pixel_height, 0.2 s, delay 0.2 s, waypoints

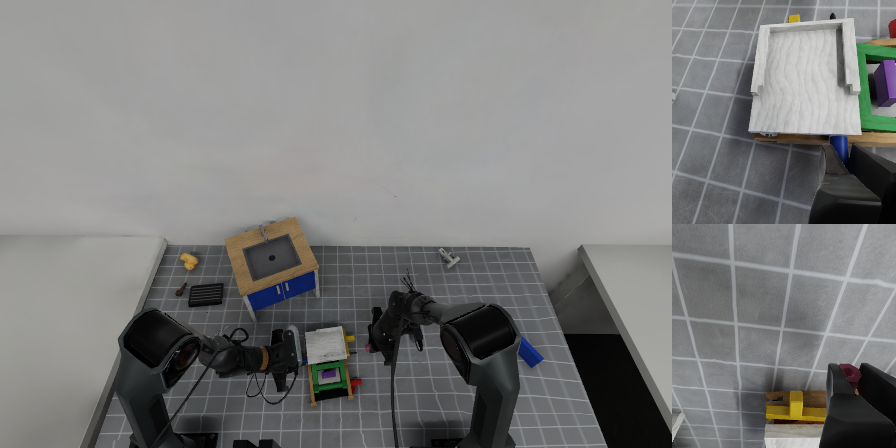R 100 921 333, -27 96 -4, 14 -1 -99, 16. L -91 924 296, 58 78 22, 15 16 -98, 13. Camera 965, 0 78 63, 100 0 0

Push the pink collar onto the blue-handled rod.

R370349043500499500484 L300360042499500499487
